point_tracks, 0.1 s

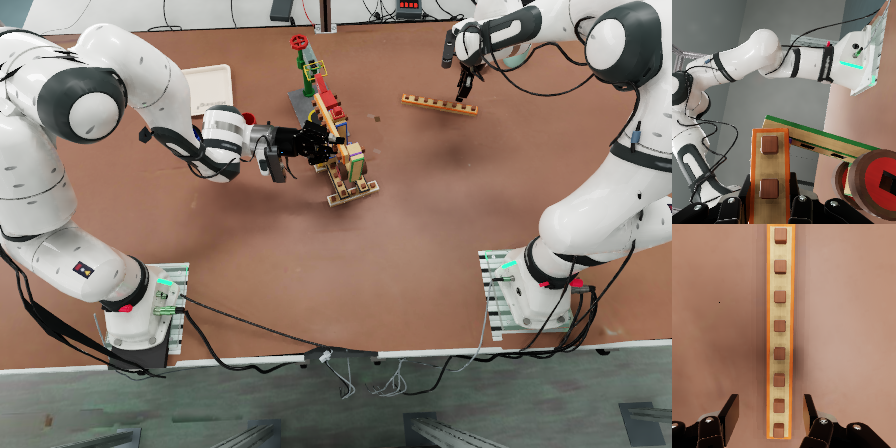R 397 -422 1200, 0 40 92, 23 -89 39, 58. L 11 -199 957, 98 10 -15, 7 56 83, 32. Camera 1030, -1 -39 -92
0: (472.7, 62.3, 1.090)
1: (458.9, 101.4, 1.185)
2: (461.4, 83.1, 1.215)
10: (294.8, 142.7, 0.974)
11: (340.8, 153.3, 0.978)
12: (339.7, 138.4, 0.935)

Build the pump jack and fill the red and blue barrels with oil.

0: (468.4, 64.8, 1.105)
1: (455.3, 103.0, 1.200)
2: (457.6, 84.8, 1.230)
10: (294.8, 142.8, 0.975)
11: (340.5, 148.9, 0.965)
12: (340.0, 143.1, 0.948)
